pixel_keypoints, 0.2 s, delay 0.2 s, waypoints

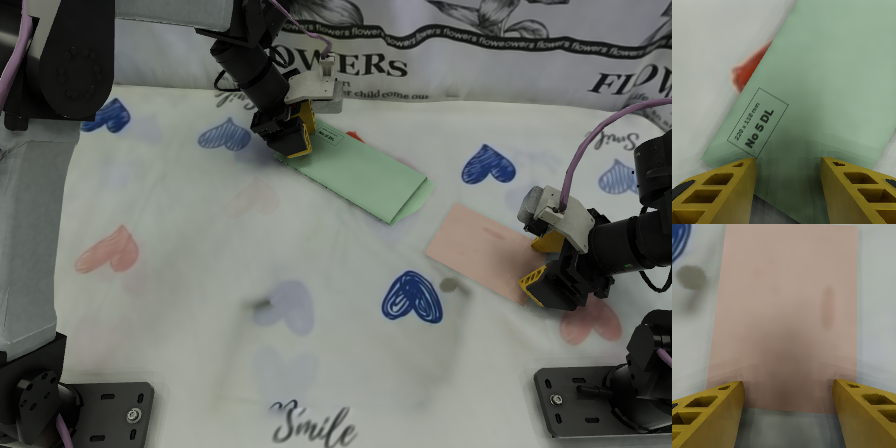R 261 53 576, -48 25 84, 47 -73 49, 60. L -46 -136 691, 49 52 70, -9 83 -55, 42. Camera 520, 1 -56 -83

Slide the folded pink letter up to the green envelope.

R764522514667584518686523512 L425294508465402508470360509
